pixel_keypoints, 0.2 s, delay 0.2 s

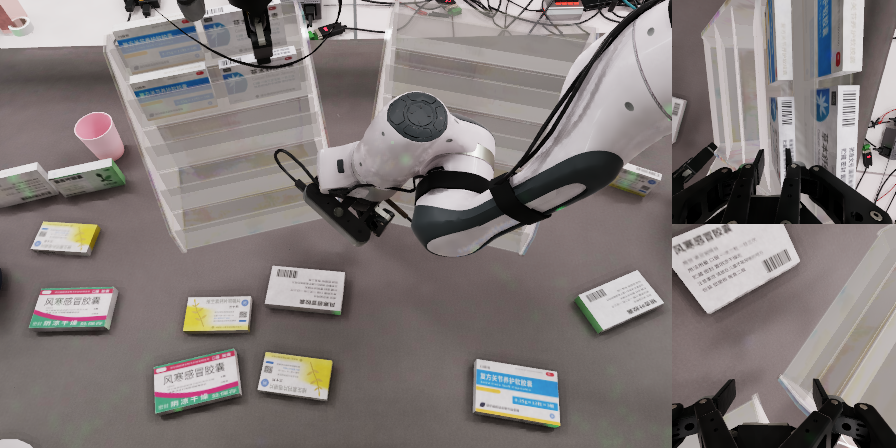R 13 -21 882, -24 30 92, -75 -66 2, 88. L -117 -274 751, -2 36 93, -23 -91 35, 28. Camera 799, -4 -52 -86

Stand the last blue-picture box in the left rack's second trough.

R525452510527514508486461509 L415139455429221460426254457
